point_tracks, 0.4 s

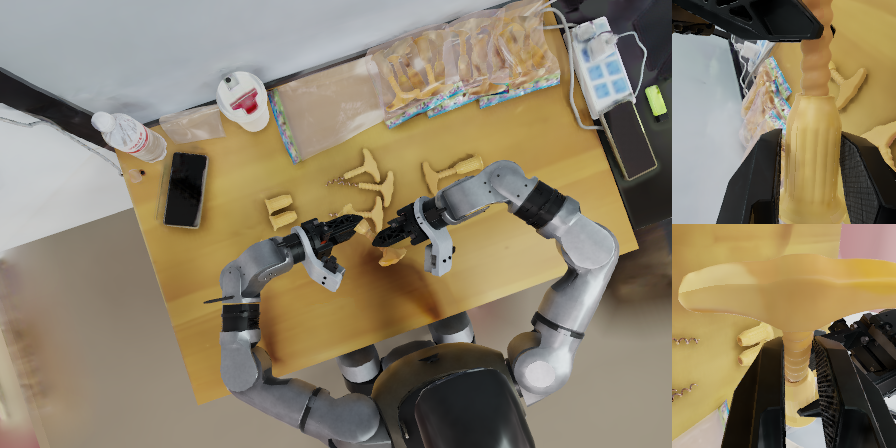R 75 28 762, -69 39 61, -59 19 -78, 12. L 35 4 779, 87 -34 37, -15 53 83, 24. Camera 978, 1 -4 -100
0: (439.9, 211.6, 0.689)
1: (385.7, 238.9, 0.775)
2: (375.9, 243.0, 0.750)
10: (293.6, 251.6, 0.734)
11: (354.1, 232.9, 0.797)
12: (358.9, 219.3, 0.760)

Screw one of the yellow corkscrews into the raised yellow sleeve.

0: (437.6, 209.1, 0.691)
1: (381.5, 237.1, 0.772)
2: (375.4, 239.5, 0.756)
10: (295.8, 253.0, 0.734)
11: (357.8, 230.6, 0.786)
12: (360.0, 224.6, 0.769)
